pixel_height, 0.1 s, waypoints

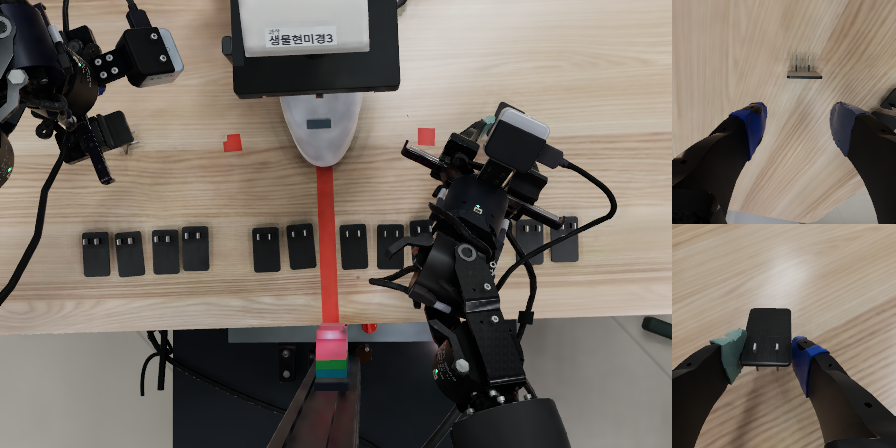R 150 662 131, 36 58 73, 89 0 -45, 29. L -251 621 145, -6 100 0, 37 2 -93, 42. Camera 714, -3 100 5, 100 3 0

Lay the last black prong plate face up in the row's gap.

R515179063468459502495 L120127053498499500501
